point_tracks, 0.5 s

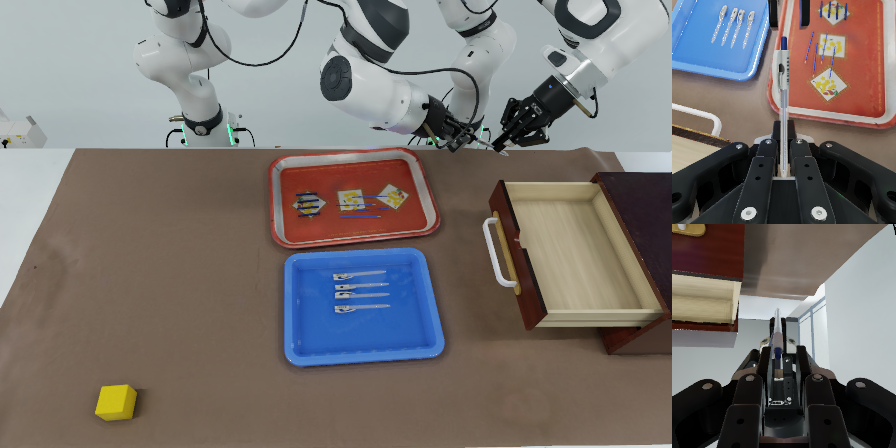R 266 -182 855, 78 13 61, -29 -79 54, 20. L 352 -171 905, -61 60 53, -27 -78 57, 8. Camera 875, 2 -59 -81
0: (428.2, 118.3, 0.782)
1: (470.9, 141.5, 0.844)
2: (461.9, 128.4, 0.865)
10: (547.2, 103.6, 0.842)
11: (495.7, 140.8, 0.913)
12: (502.2, 149.6, 0.897)

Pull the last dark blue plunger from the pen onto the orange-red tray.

0: (433.4, 120.7, 0.787)
1: (476.0, 144.3, 0.847)
2: (467.2, 131.4, 0.869)
10: (547.2, 103.6, 0.842)
11: (496.6, 142.0, 0.911)
12: (501.1, 148.2, 0.899)
